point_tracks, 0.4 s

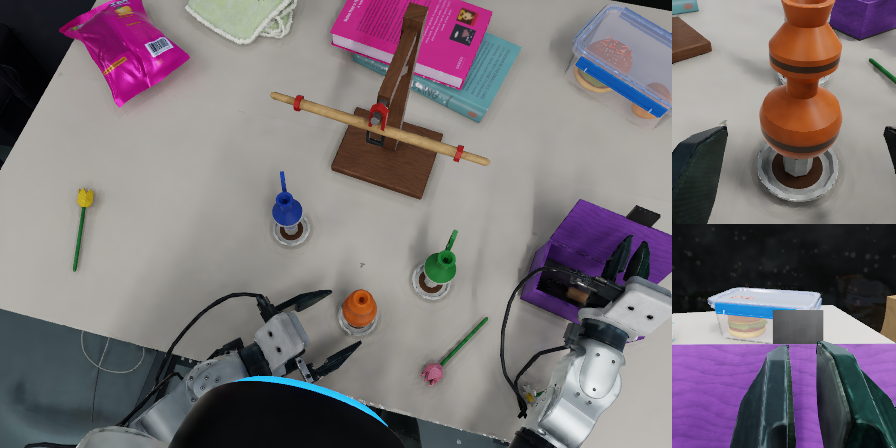R 362 27 590, 44 -88 20, 90 41 -15, 9. L 3 124 629, 85 -38 36, 50 81 -32, 70. Camera 693, 0 -37 -93
0: (601.6, 337.6, 0.567)
1: (622.4, 241.3, 0.592)
2: (646.2, 251.4, 0.588)
10: (254.0, 365.0, 0.586)
11: (356.3, 351.0, 0.615)
12: (321.8, 290.5, 0.643)

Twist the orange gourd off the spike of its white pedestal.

0: (601.6, 337.5, 0.567)
1: (622.4, 241.2, 0.593)
2: (646.3, 251.4, 0.588)
10: (268.5, 358.0, 0.594)
11: (368.5, 344.6, 0.625)
12: (333.4, 285.2, 0.654)
